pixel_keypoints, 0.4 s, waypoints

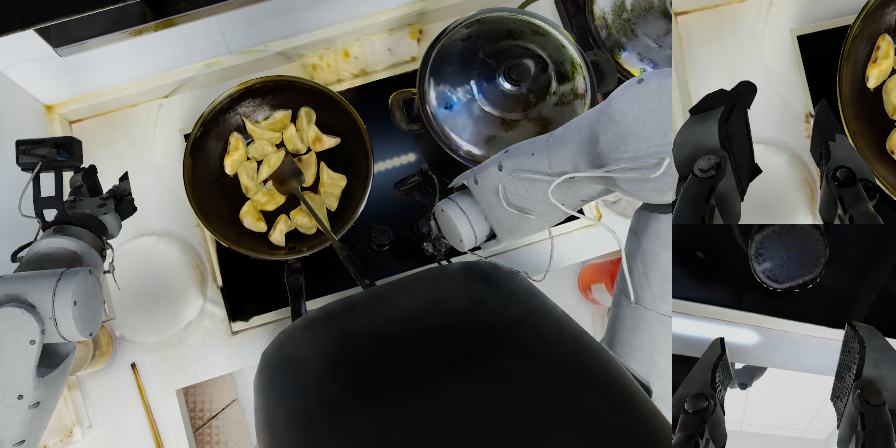R 198 29 932, 0 18 98, 86 -50 9, 61. L -323 -61 725, -7 -61 79, 100 -9 2, 29. Camera 995, 0 -18 -98

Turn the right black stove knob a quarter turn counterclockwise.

R604484559573519552610486552 L251514500297435500260439500
